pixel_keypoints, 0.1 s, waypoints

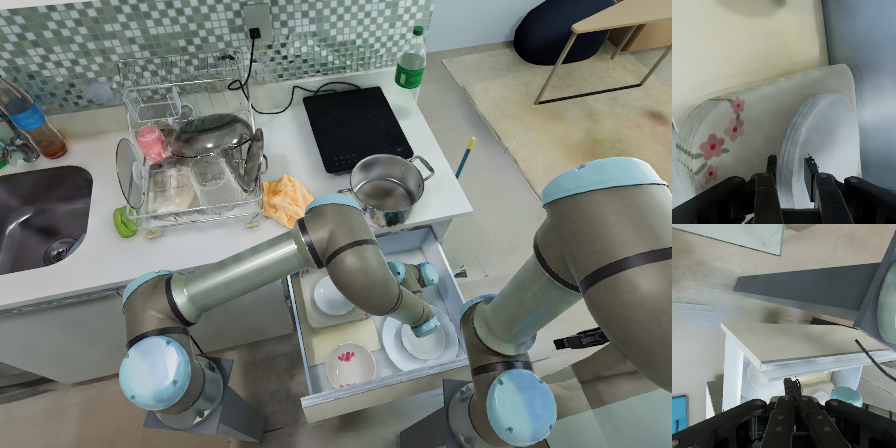R 532 284 909, -55 43 71, -80 -2 -60, 0. L 62 258 1361, -72 34 60, -69 -43 -58, 28. Camera 949, 2 -55 -84

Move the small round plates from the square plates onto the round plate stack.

R777661500726678502720680498 L542595501510604498521611503
